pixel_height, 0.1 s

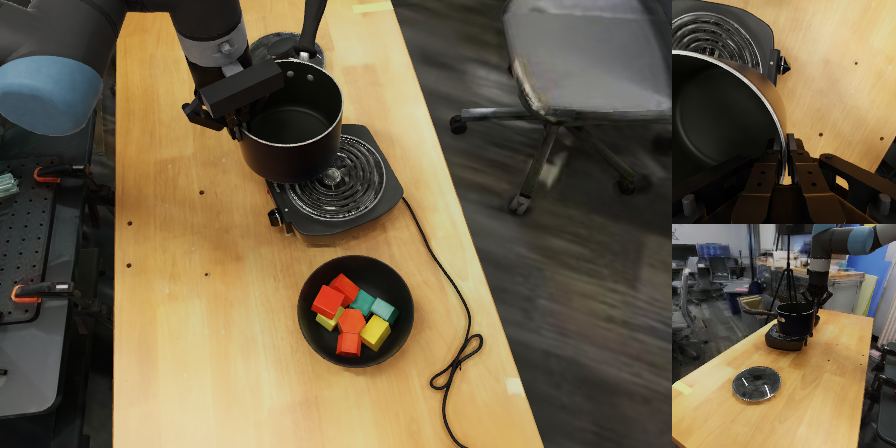R -140 591 456, 0 100 0, -85 0 -53, 4. Camera 795, 0 89 46, 100 0 0

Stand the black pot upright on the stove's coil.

R282146198500517500496
